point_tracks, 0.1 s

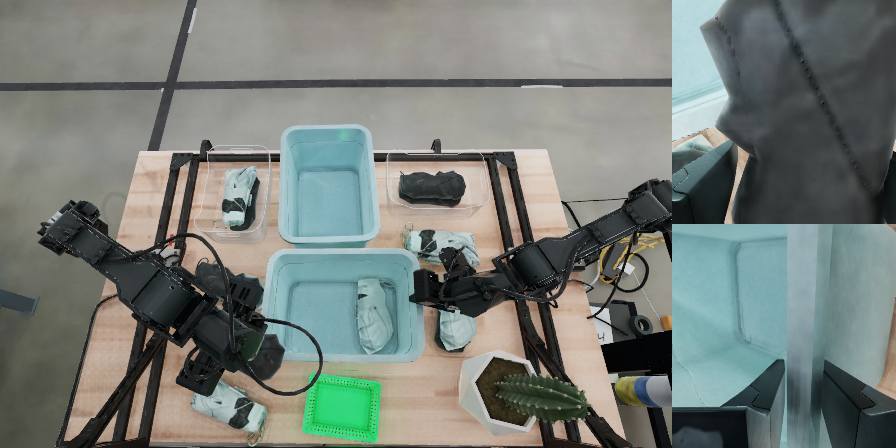R 166 156 762, -67 28 68, 74 29 61, 16. L -179 220 681, 18 53 83, -36 82 -45, 62. Camera 934, -1 -41 -91
0: (471.1, 291.0, 0.679)
1: (411.7, 298.6, 0.751)
2: (422.2, 301.6, 0.772)
10: (207.6, 324.1, 0.581)
11: (227.1, 366.3, 0.662)
12: (248.3, 323.1, 0.699)

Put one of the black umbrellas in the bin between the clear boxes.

0: (471.1, 291.0, 0.679)
1: (414.0, 299.3, 0.756)
2: (420.0, 300.9, 0.768)
10: (212.7, 316.0, 0.581)
11: (237.1, 348.5, 0.671)
12: (247.4, 326.9, 0.690)
